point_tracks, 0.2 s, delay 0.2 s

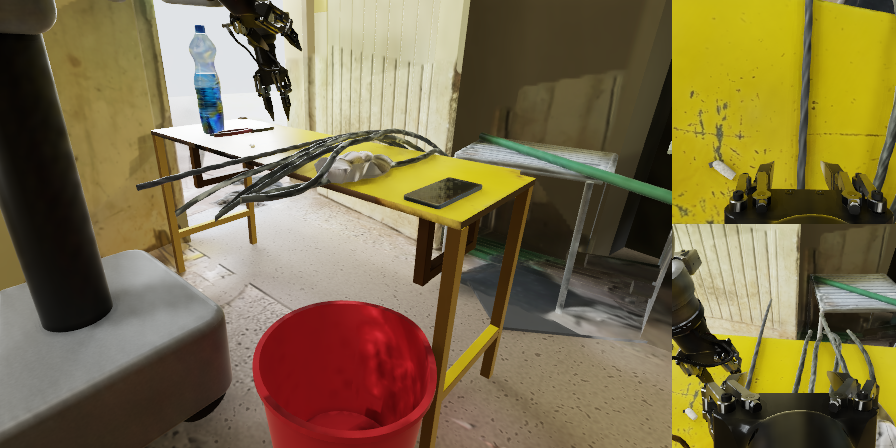R -108 -357 796, 46 23 86, 83 25 -51, 88. L -144 -277 1008, 18 89 41, 80 11 -59, 51. Camera 239, 1 -92 -40
0: (244.1, 6.1, 0.693)
1: (263.5, 47.5, 0.824)
2: (303.7, 48.7, 0.769)
10: (268.4, 66.7, 0.958)
11: (290.2, 115.4, 0.987)
12: (270.4, 116.8, 1.029)

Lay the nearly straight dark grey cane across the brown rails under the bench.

10: (274.6, 72.6, 0.954)
11: (294.5, 122.1, 0.990)
12: (275.1, 121.1, 1.031)
